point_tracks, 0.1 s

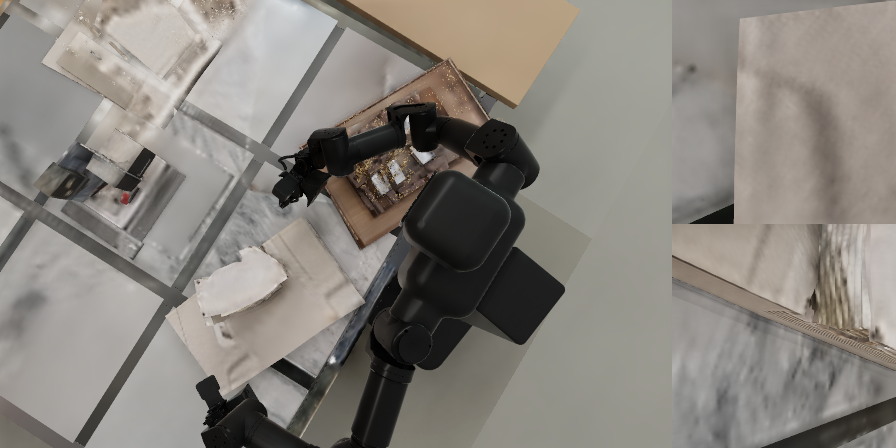R -169 -67 1265, -45 57 69, -79 -61 -1, 0. L -284 542 1193, -1 11 99, 84 -54 6, 0. Camera 1386, 1 -10 -99
0: (298.1, 179.2, 1.182)
1: (286.2, 205.1, 1.265)
2: (281.3, 201.3, 1.265)
10: (232.4, 417.2, 1.073)
11: (245.4, 400.2, 1.193)
12: (239.7, 404.0, 1.192)

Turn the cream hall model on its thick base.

0: (296.8, 180.3, 1.184)
1: (285.4, 206.4, 1.266)
2: (280.4, 202.7, 1.266)
10: (232.4, 417.2, 1.073)
11: (245.4, 400.3, 1.193)
12: (239.8, 404.0, 1.192)
